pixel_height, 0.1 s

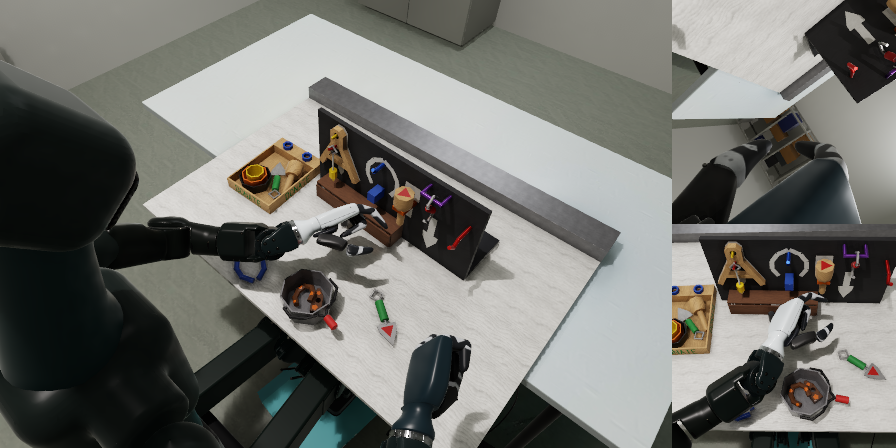R 185 687 307, 66 46 60, -35 -52 78, 21, tips -6 71 199, 0 111 197, -12 80 139, -35 88 135, -57 99 133. L 89 797 616, 84 23 -49, 54 -20 82, 54, tips -17 69 178, -8 173 173, 5 111 123, 28 117 119, 51 127 115. Camera 942, 0 77 63, 100 0 0

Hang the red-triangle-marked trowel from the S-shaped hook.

R457350258501500500504t500501500i500499500r500500500 L379247137513513511492t500501501i500499500
